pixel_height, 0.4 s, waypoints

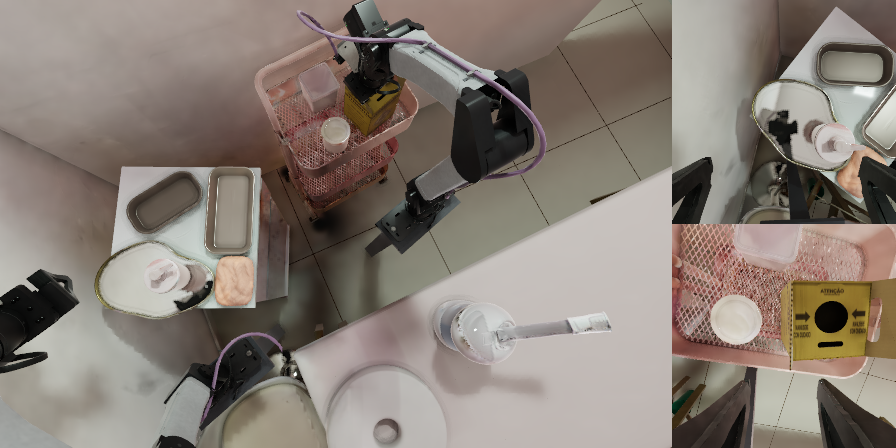R 92 735 474, -7 95 29, 74 -15 66, 42. L -442 547 -22, -27 89 36, 78 -1 62, 90. Camera 969, 3 98 18, 100 -3 0

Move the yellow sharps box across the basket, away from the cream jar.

R361090189503498491488
